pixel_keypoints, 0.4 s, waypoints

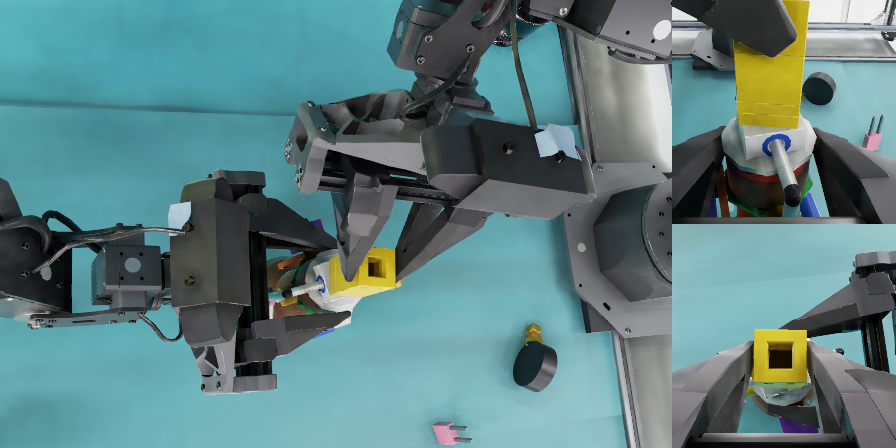R 25 28 504, -28 83 49, -93 -10 -36, 25. L -1 43 568, 88 4 47, 7 97 -21, 44. Camera 696, 37 -21 -90

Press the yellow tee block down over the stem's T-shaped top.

R643342524548570491523549514 L342586500499605508498566492
